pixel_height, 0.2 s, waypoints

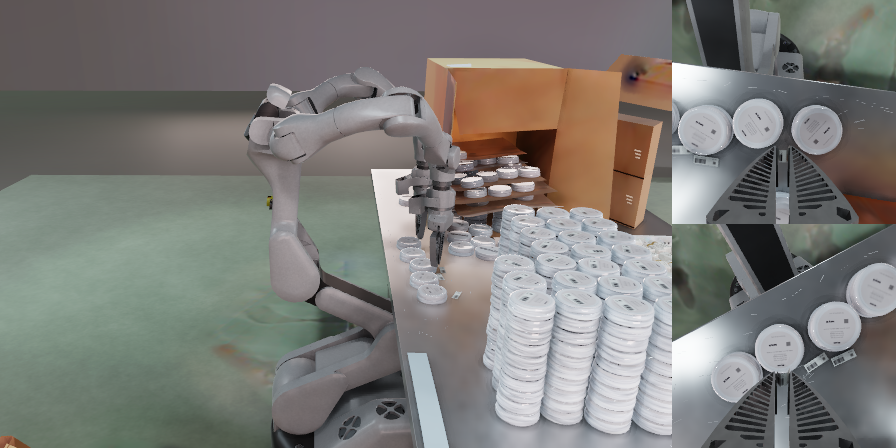R 311 725 1646, 0 100 1, 47 0 88, 16. L 297 729 1904, -1 100 1, -12 -1 99, 15. Base. Camera 809, 0 34 94, 100 0 0

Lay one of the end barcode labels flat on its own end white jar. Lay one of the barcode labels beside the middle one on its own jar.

R429262080500502499501 L413230076500503499501 B499500500
